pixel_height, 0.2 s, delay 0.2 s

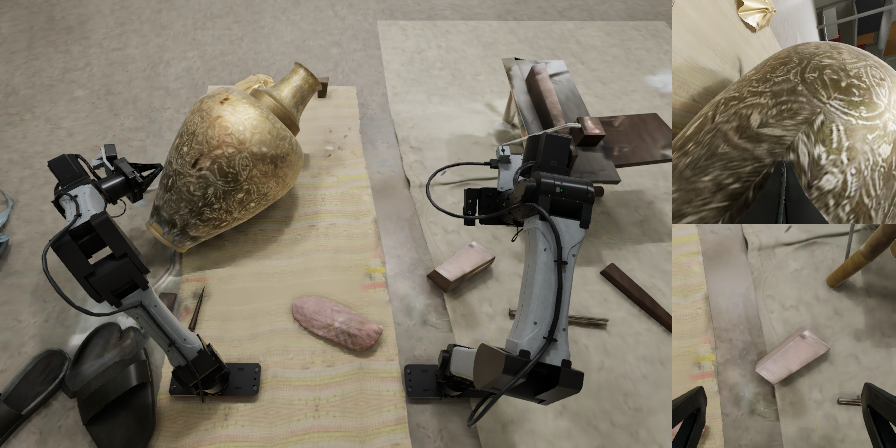R 305 642 408, 1 88 47, 100 0 -3, 98. L -449 759 609, 61 28 74, 36 -93 7, 0. Camera 950, 0 86 51, 100 0 0

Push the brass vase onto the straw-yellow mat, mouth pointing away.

R491211309500500500501 L151170189498495503500
